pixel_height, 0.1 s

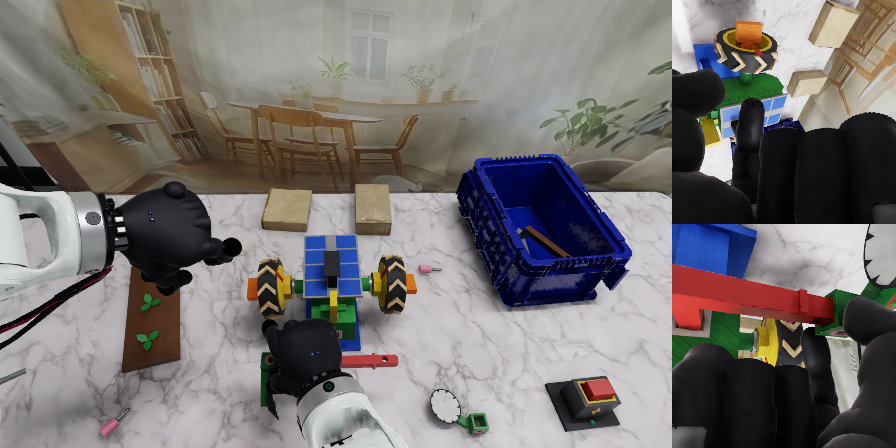R -91 586 271, -63 76 14, -6 13 -99, 21, tips -13 -142 195, -3 -164 188, -30 -137 94, -13 -136 82, 2 -128 80. L -179 436 326, 1 100 3, 66 -2 75, 21, tips -30 152 184, -20 170 179, -29 139 86, -18 136 76, 1 130 70. Camera 715, 0 73 68, 100 0 0

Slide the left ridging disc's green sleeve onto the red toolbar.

R282359129500500500491t500500500i500500500 L199269279500500500504t501501500i500499500
